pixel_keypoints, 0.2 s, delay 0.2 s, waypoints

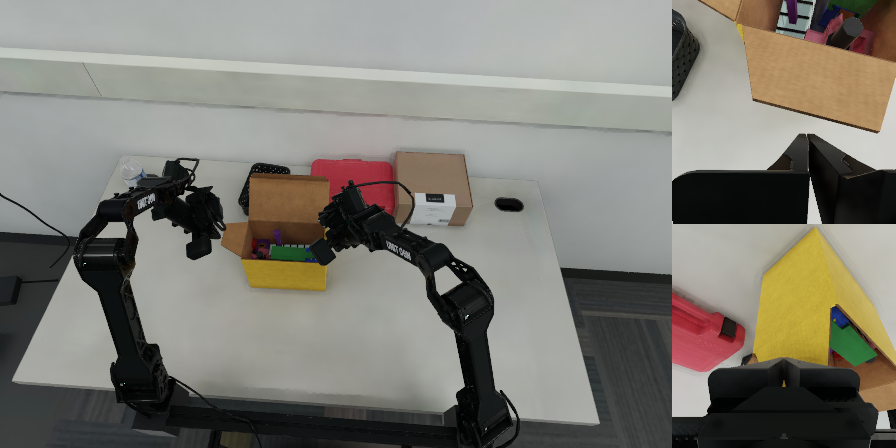R -8 34 1062, -41 10 91, -73 57 -39, 0. L -321 32 1094, 39 43 81, 21 82 -53, 0. Camera 1136, 2 -55 -84

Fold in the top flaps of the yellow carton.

R517515500500516500494523500 L355485490386519491386510491
